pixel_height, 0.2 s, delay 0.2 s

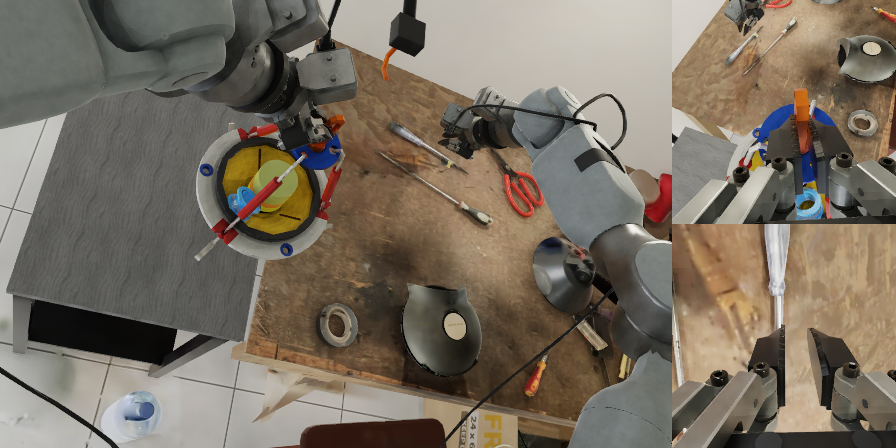R 668 864 585, 9 93 36, 30 -37 88, 17. L 259 547 339, 71 68 20, 28 -1 -96, 6. Camera 926, 42 84 35, 90 -44 0

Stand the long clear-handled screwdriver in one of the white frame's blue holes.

R444140062500500500499 L343131414502524502494
